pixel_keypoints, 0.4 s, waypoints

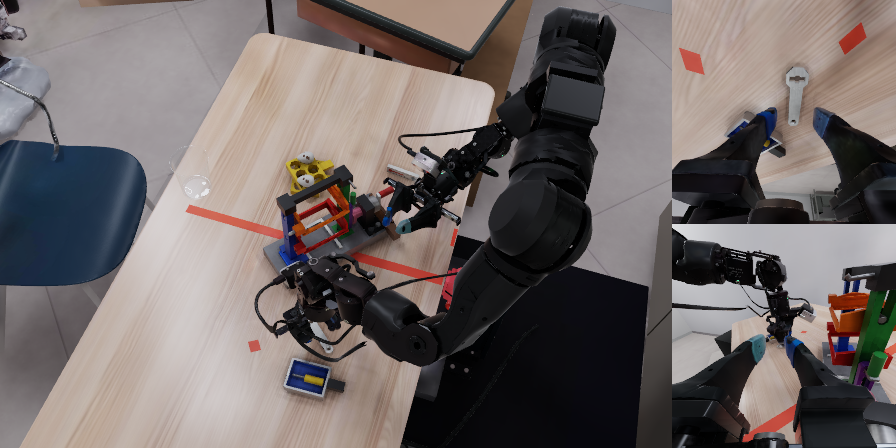R 101 0 1189, -68 55 -48, -73 -47 50, 23. L -30 187 1209, -1 54 84, 85 -44 29, 41. Camera 1151, 0 -54 -84

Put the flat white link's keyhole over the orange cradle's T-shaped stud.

R599446500566508501549493499 L483618514489658507480666517
